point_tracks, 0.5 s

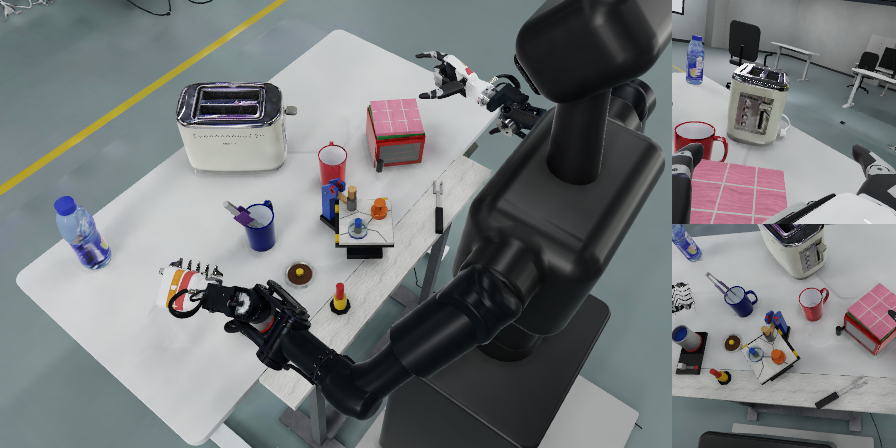R 206 -365 1395, -100 1 1, -1 -92 38, 105, tips -14 68 200, -17 196 211, -23 117 143, -43 121 142, -62 127 142. L -300 113 1183, 1 -3 100, -98 -20 0, 80, tips 0 98 183, 5 200 188, 14 135 130, 34 139 128, 53 146 127. Camera 1135, 0 -59 -81
0: (469.8, 73.6, 1.394)
1: (422.2, 95.8, 1.371)
2: (418.9, 53.5, 1.419)
3: (-0.014, 0.068, 0.200)
4: (-0.017, 0.196, 0.211)
5: (-0.023, 0.117, 0.143)
6: (-0.043, 0.121, 0.142)
7: (-0.062, 0.127, 0.142)
10: (174.2, 286.9, 1.064)
11: (167.2, 273.8, 1.183)
12: (214.6, 283.3, 1.184)
13: (0.000, 0.098, 0.183)
14: (0.005, 0.200, 0.188)
15: (0.014, 0.135, 0.130)
16: (0.034, 0.139, 0.128)
17: (0.053, 0.146, 0.127)

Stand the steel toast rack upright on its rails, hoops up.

10: (176.4, 318.4, 1.072)
11: (177.5, 288.2, 1.184)
12: (204.4, 289.1, 1.185)
